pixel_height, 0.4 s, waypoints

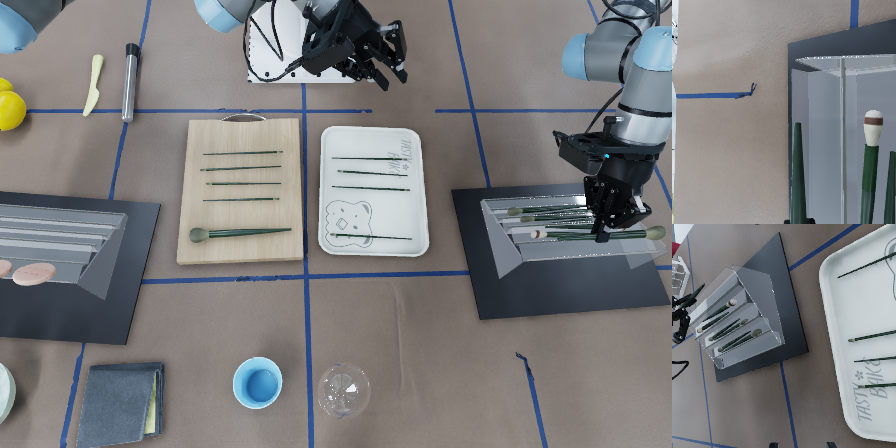R 132 574 533, 68 72 -15, -70 69 15, 36. L 495 660 288, 5 82 -57, -8 57 81, 11. Camera 808, 5 91 41, 100 -6 0

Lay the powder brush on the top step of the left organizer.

R355141153523532522501 L600234148500500500489
